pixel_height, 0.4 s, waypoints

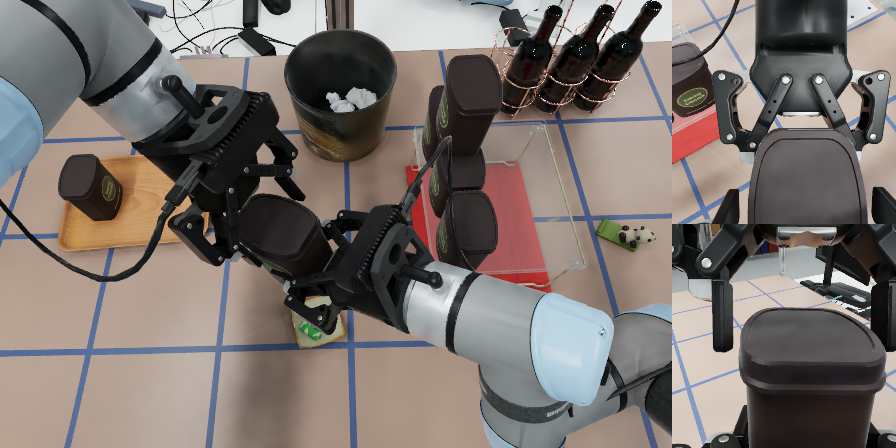R -68 483 190, -79 43 45, 49 0 87, 65. L -79 435 196, 44 86 -24, -49 0 -87, 87. Camera 804, -3 91 42, 100 4 0

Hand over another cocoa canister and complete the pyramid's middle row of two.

R294251322500500500460 L254206408500500500501
